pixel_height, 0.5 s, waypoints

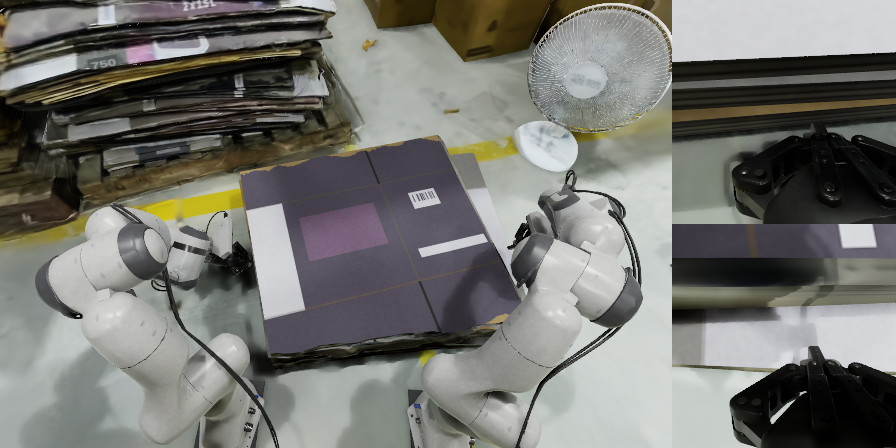R 634 1109 596, -42 90 12, -11 -18 98, 1. L -285 1161 555, 70 71 8, 16 -4 -99, 0. Camera 1191, 1 85 53, 100 -1 0

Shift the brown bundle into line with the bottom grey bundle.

R525261087495497516499 L259260058500501496500
